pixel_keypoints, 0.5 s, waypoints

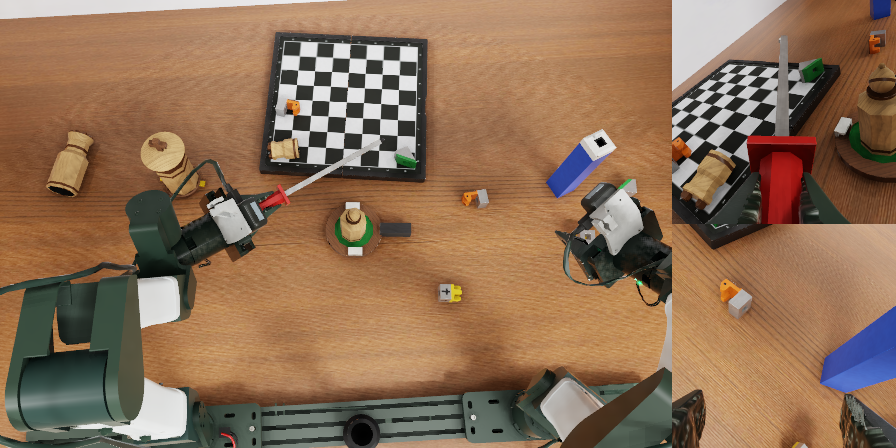R 347 -4 801, -40 -44 81, 73 -68 -1, 63. L -100 -33 847, 79 -46 40, 50 87 2, 20. Camera 895, -1 -33 -94

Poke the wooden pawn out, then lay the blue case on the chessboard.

R837557568755471496807434511 L364524500438476500431459500
